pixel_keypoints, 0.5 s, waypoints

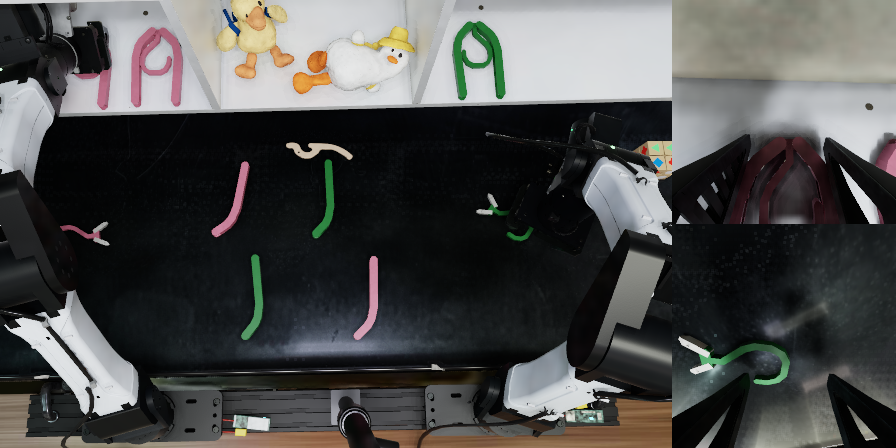R 313 13 893, -3 31 95, 89 44 -11, 67. L -391 -292 872, -3 -55 83, 100 -3 1, 65. Camera 891, 1 -24 -97

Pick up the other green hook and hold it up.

R734459479677512472728478495 L218254502274217502222218502
